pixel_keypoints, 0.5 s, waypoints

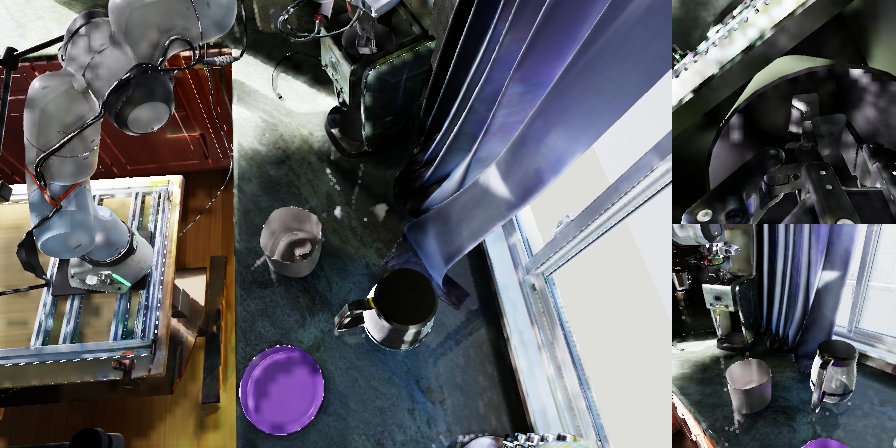R 79 -420 1030, 14 34 93, 18 -93 31, 25. Camera 1023, 0 -45 -89

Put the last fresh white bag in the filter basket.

R529183502533249504534240496
